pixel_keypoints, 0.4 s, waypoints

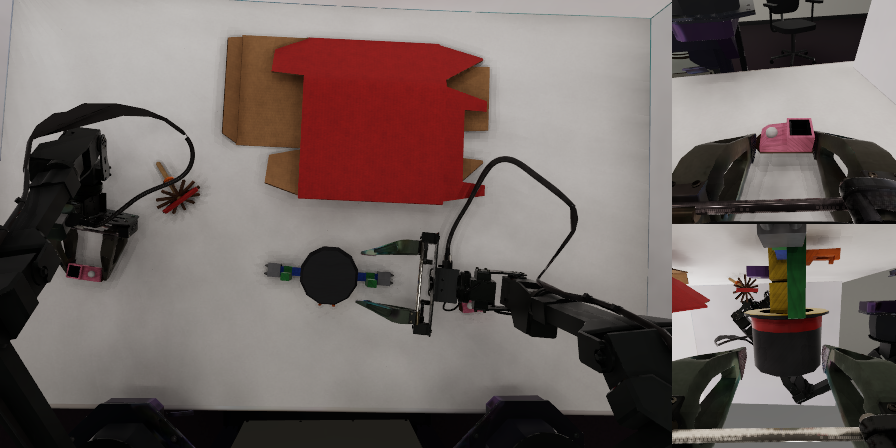R 52 81 744, -99 -9 14, -10 99 -9, 65. L -406 76 813, -15 93 34, -99 -17 3, 53. Camera 854, 1 -7 -100

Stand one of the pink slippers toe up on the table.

R614594494535539492531624494 L253463510246562510264568512
